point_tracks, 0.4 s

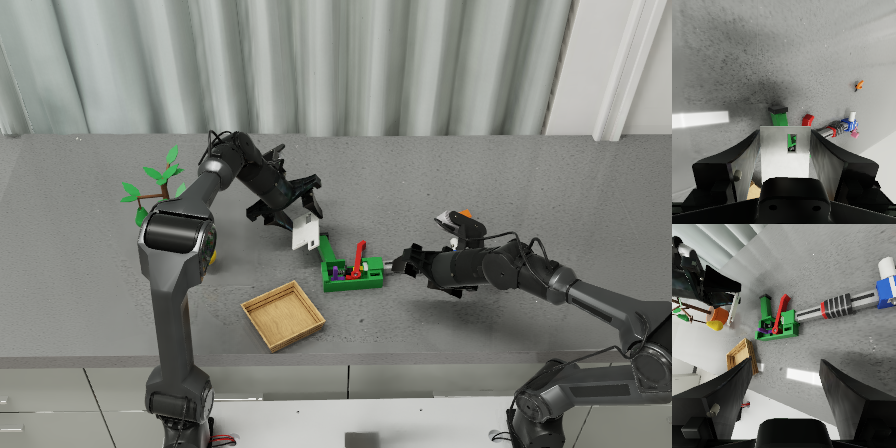R 140 84 1273, -56 13 82, 79 37 48, 76. L -64 -15 1405, 52 52 67, 85 -42 -33, 56. Camera 1065, 0 -71 -70
0: (467.2, 266.9, 1.175)
1: (396.8, 263.1, 1.250)
2: (438.1, 282.0, 1.296)
10: (265.1, 180.4, 1.324)
11: (319.2, 207.5, 1.392)
12: (285.7, 224.5, 1.418)

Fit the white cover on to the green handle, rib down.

0: (465.3, 270.6, 1.169)
1: (398.5, 237.9, 1.234)
2: (416.9, 283.4, 1.277)
10: (286.5, 204.9, 1.267)
11: (350.3, 216.7, 1.315)
12: (341.3, 233.3, 1.326)
